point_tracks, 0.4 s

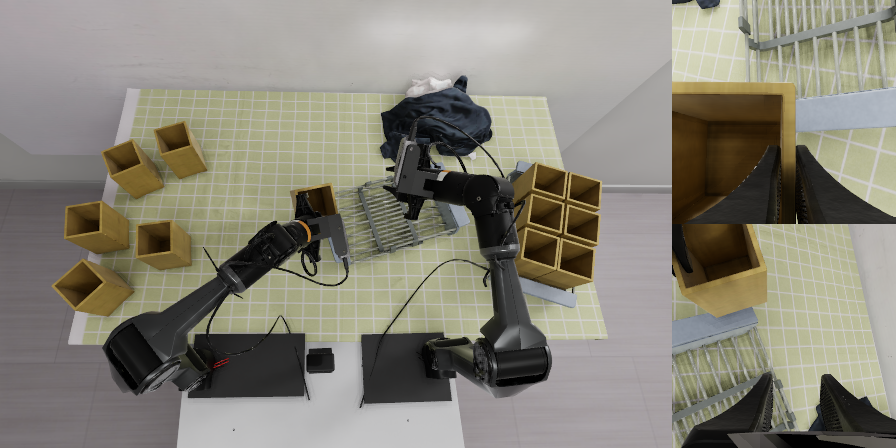R 114 -94 750, -57 -19 80, 14 -98 -14, 30. L -35 -4 823, 30 -18 94, 20 97 12, 6. Camera 982, 4 -35 -94
0: (437.2, 185.2, 0.655)
1: (389.2, 190.9, 0.753)
2: (393.1, 166.8, 0.747)
10: (300.2, 232.7, 0.710)
11: (321.9, 227.8, 0.824)
12: (319.6, 216.6, 0.821)

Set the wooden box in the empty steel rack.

0: (421.6, 195.2, 0.652)
1: (374.3, 202.3, 0.749)
2: (375.8, 178.1, 0.741)
10: (311.1, 236.2, 0.697)
11: (334.5, 229.9, 0.808)
12: (333.8, 221.0, 0.805)
